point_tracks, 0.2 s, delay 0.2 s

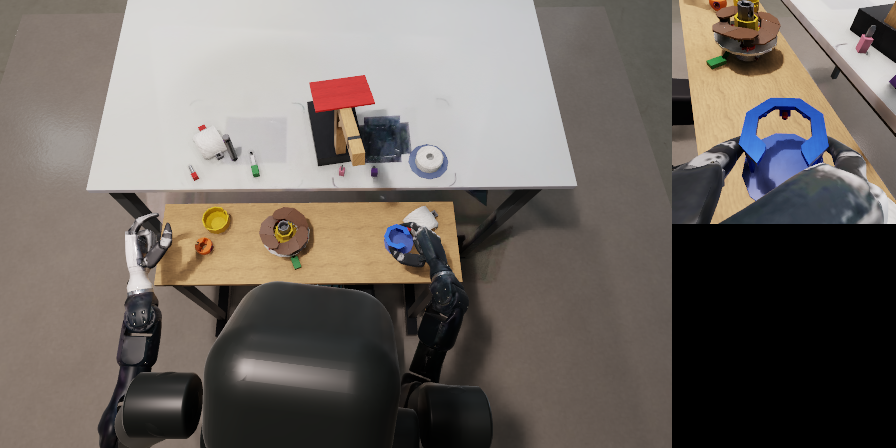R 154 36 1125, -74 -13 66, 36 -91 22, 57, tips -1 78 171, 6 150 175, -6 102 117, -26 105 118, -44 107 116. L -396 -9 1019, 62 -78 10, -79 -61 10, 26, tips -6 82 181, -5 131 185, 9 98 122, 27 101 123, 45 104 119. Camera 1085, 0 -37 -93
0: (439.6, 246.4, 1.046)
1: (392.0, 252.6, 1.116)
2: (402.0, 224.6, 1.133)
3: (-0.001, 0.078, 0.171)
4: (0.006, 0.150, 0.175)
5: (-0.006, 0.102, 0.117)
6: (-0.026, 0.105, 0.118)
7: (-0.044, 0.107, 0.116)
10: (127.6, 261.5, 1.007)
11: (155.0, 213.9, 1.021)
12: (169.9, 226.1, 1.016)
13: (-0.006, 0.082, 0.181)
14: (-0.005, 0.131, 0.185)
15: (0.009, 0.098, 0.122)
16: (0.027, 0.101, 0.123)
17: (0.045, 0.104, 0.119)

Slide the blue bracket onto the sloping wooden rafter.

0: (432.7, 239.0, 0.987)
1: (391.6, 235.0, 1.078)
2: (395.0, 222.2, 1.077)
10: (127.5, 261.5, 1.007)
11: (154.1, 213.2, 1.021)
12: (170.7, 226.7, 1.016)
